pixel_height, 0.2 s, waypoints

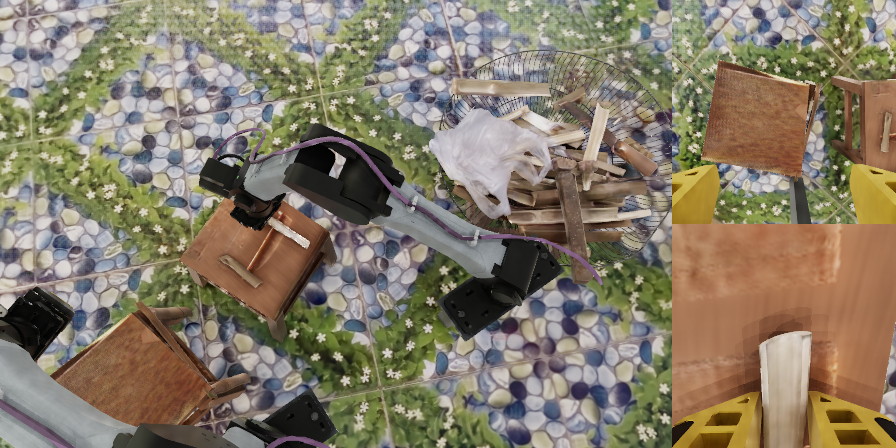R -161 1087 346, -8 99 10, 59 -3 81, 19. L -407 732 61, -23 96 18, 59 -1 81, 64. Camera 1348, 0 96 28, 100 0 0

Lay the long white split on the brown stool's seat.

R255212260500501504495 L034334616500500500499
